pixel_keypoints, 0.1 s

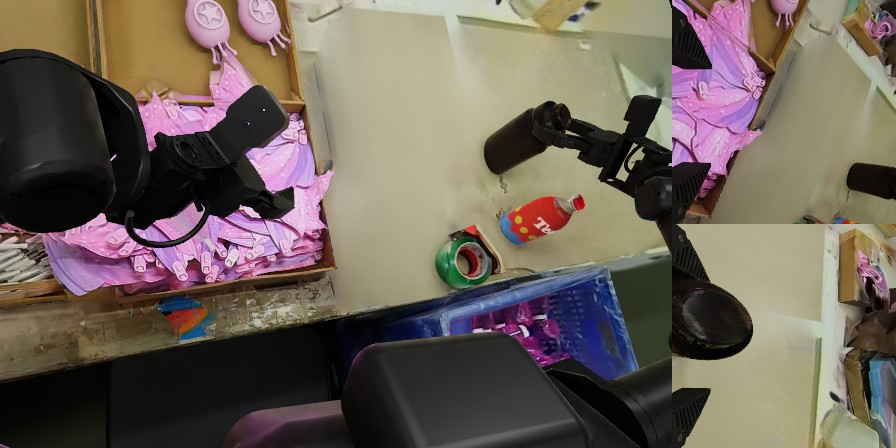R 481 -229 1033, -44 -52 74, 90 -17 41, 93. L -97 -82 649, 21 -19 96, 58 82 3, 86. Camera 859, 37 -23 -90

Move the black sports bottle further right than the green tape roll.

R764384480699356480736349484 L397424500453457500412371500
